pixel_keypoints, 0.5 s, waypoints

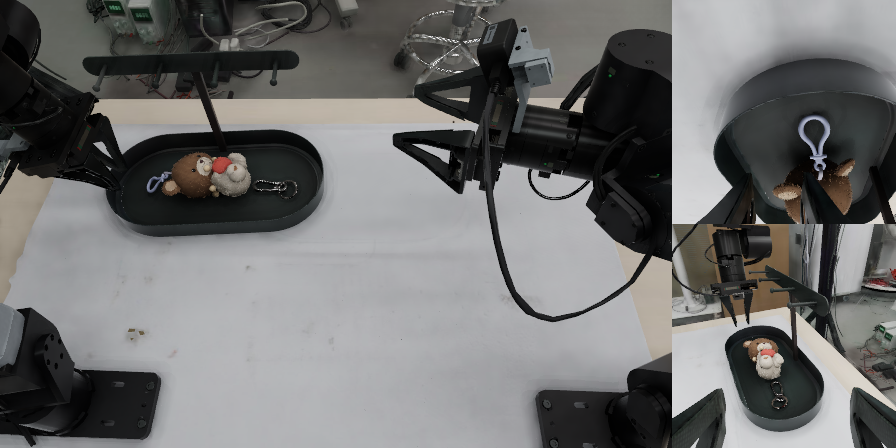R 81 -107 471, -92 -24 30, 37 -80 48, 68. L -284 -63 600, 36 49 79, 10 -87 49, 27. Camera 554, -1 -50 -86

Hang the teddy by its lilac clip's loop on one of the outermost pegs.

R707375501567391498594295503 L196329511289393508283440501
